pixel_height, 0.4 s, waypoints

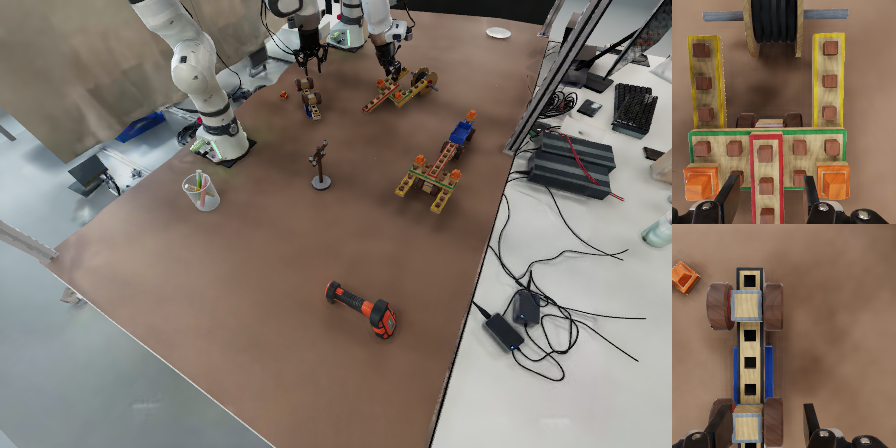R -105 593 1175, 2 99 11, 94 -5 32, 53. L 229 629 1194, 35 92 19, 50 -1 -86, 47. Camera 765, -1 83 56, 100 2 0

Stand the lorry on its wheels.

R308077141490503502499 L391073148502499502499
